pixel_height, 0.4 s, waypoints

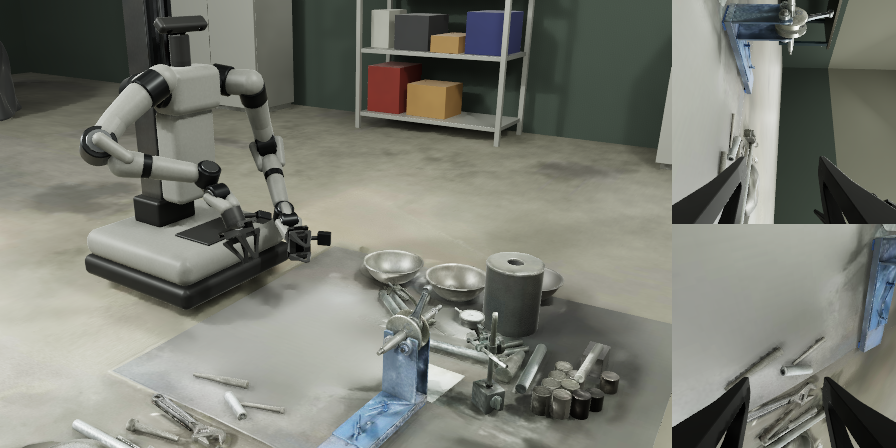R -227 681 1617, 39 85 -36, 63 -53 -57, 45. L -87 754 1817, 34 4 -94, 3 -100 -3, 45. Base. Camera 947, 0 34 94, 100 0 0

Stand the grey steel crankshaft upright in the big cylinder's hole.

R250257265500500500499 L306253193501500499501 B519494502
